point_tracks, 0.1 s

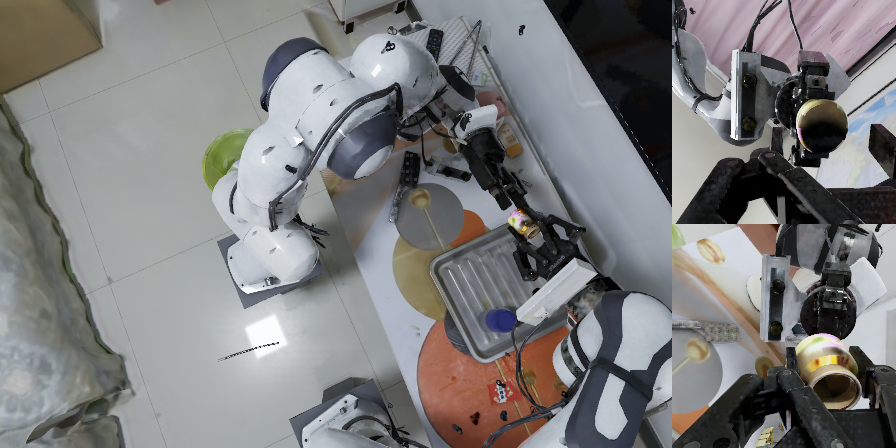R 351 -4 830, -37 -70 61, 42 -71 -56, 43. L 345 -31 848, 27 82 -50, 78 12 62, 65. Camera 1194, 0 -21 -98
0: (566.8, 270.5, 0.757)
1: (511.9, 233.5, 0.848)
2: (533.9, 209.7, 0.813)
10: (488.1, 160.7, 0.908)
11: (526.8, 210.8, 0.874)
12: (503.6, 204.4, 0.821)

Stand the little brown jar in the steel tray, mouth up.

0: (568.3, 274.5, 0.756)
1: (519.9, 230.6, 0.838)
2: (527.6, 222.0, 0.825)
10: (482.3, 150.5, 0.920)
11: (519.8, 199.7, 0.887)
12: (496.5, 192.5, 0.835)
